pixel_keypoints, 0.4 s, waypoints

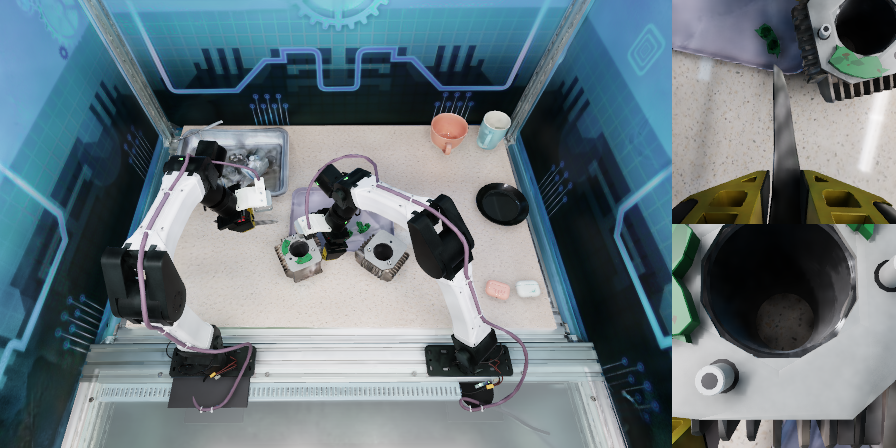R -44 53 1004, -45 63 63, -43 -77 47, 72. L -211 -7 925, 38 39 84, 19 86 -48, 17. Camera 960, -1 -50 -86

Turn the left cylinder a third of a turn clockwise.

R507494459480540477479505466 L383462498415499503414489494
